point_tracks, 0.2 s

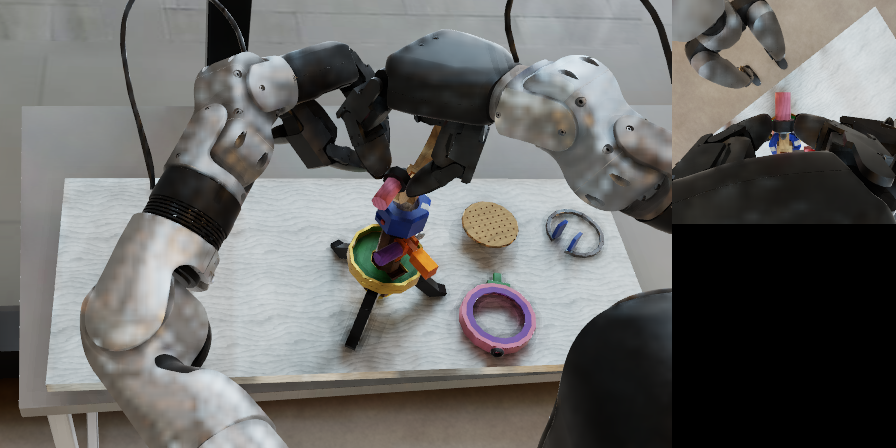R 48 -37 674, -27 78 57, -85 -47 23, 18, tips -19 86 122, -17 111 114, -53 60 56. L 27 -55 749, 51 75 42, 48 -66 59, 10, tips 1 73 125, 0 90 128, 42 40 58. Camera 780, 14 -61 -78
0: (452.2, 36.6, 0.606)
1: (419.6, 187.3, 0.670)
2: (377.2, 165.0, 0.679)
3: (-0.019, 0.086, 0.122)
4: (-0.017, 0.111, 0.114)
5: (-0.053, 0.060, 0.056)
10: (293.5, 42.8, 0.699)
11: (375.7, 148.9, 0.758)
12: (359.6, 170.6, 0.740)
13: (0.001, 0.073, 0.125)
14: (0.000, 0.090, 0.128)
15: (0.042, 0.040, 0.058)

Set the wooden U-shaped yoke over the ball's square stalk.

0: (452.3, 36.7, 0.606)
1: (409.5, 182.0, 0.672)
2: (387.1, 170.1, 0.677)
4: (-0.017, 0.112, 0.114)
10: (298.0, 46.9, 0.699)
11: (379.4, 155.5, 0.754)
12: (369.0, 169.9, 0.742)
14: (0.000, 0.091, 0.128)
